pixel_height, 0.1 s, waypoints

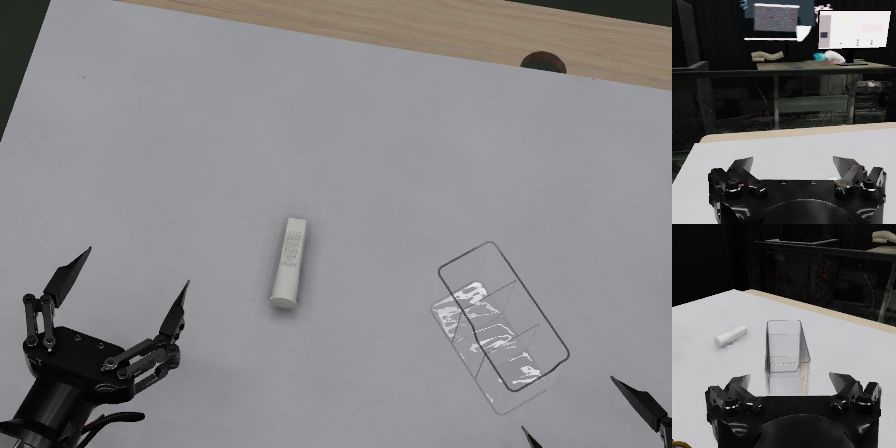R 198 921 236, -44 40 80, 88 -1 48, 88. L -168 874 341, 32 27 91, 94 0 -33, 88. Camera 1032, 0 92 40, 100 0 0

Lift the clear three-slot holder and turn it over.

R571411106498497500500
